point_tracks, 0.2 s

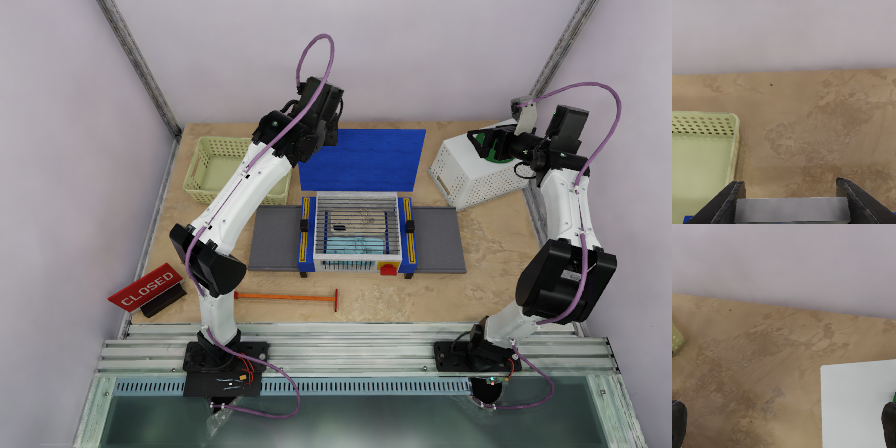R 357 -218 877, -49 -48 73, 87 -22 44, 88. L -46 -226 828, 2 -39 92, 100 1 -2, 40. Camera 949, -1 -50 -87
0: (530.5, 149.0, 0.790)
1: (470.2, 134.8, 0.853)
2: (501.8, 129.6, 0.901)
10: (311.1, 132.2, 0.717)
11: (329.0, 123.5, 0.827)
12: (302.3, 123.3, 0.828)

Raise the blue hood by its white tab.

0: (530.5, 149.0, 0.789)
1: (470.2, 134.8, 0.853)
2: (501.7, 129.5, 0.900)
10: (312.7, 129.0, 0.727)
11: (329.3, 119.7, 0.836)
12: (304.6, 119.5, 0.837)
